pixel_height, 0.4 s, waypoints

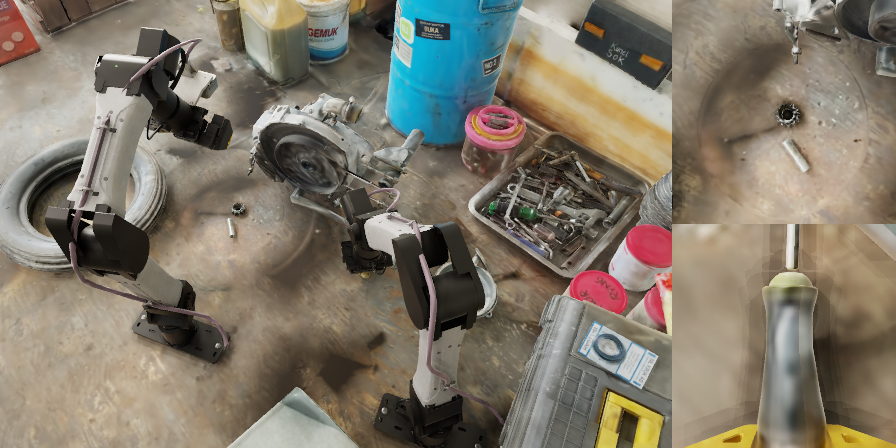R 63 960 595, -1 96 27, 99 -2 12, 20. L -264 671 713, 17 88 44, 93 0 -37, 94. Camera 983, 0 80 59, 100 0 0

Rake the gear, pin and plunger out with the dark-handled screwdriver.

R361261025500497502480 L199133312
